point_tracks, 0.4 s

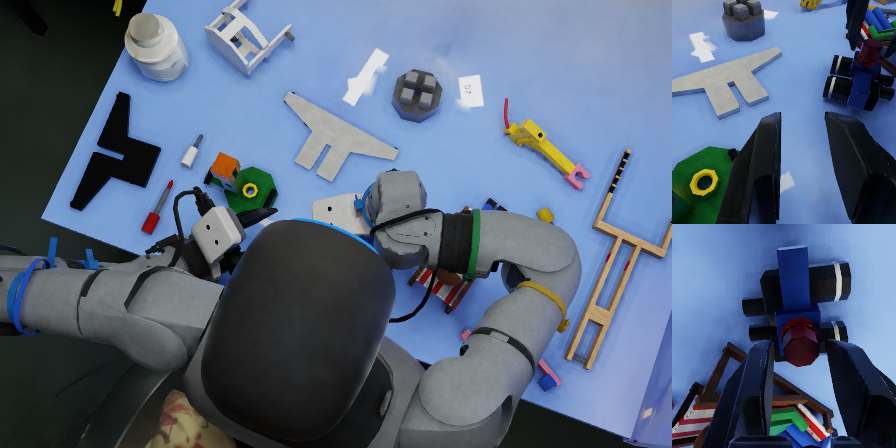R 63 12 968, -1 23 97, -7 -97 23, 29. L -77 -1 951, 83 -40 39, 50 84 -19, 24. Camera 1008, 0 -22 -98
0: (393.7, 209.3, 0.852)
1: (387.1, 252.2, 0.963)
2: (384.0, 214.6, 0.974)
10: (187.9, 263.7, 0.904)
11: (283.3, 238.0, 0.947)
12: (266.1, 208.2, 0.956)

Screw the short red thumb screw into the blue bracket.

0: (393.3, 209.6, 0.851)
1: (398.1, 248.8, 0.963)
2: (374.0, 218.0, 0.972)
10: (188.1, 263.9, 0.904)
11: (283.5, 238.2, 0.947)
12: (266.1, 208.3, 0.956)
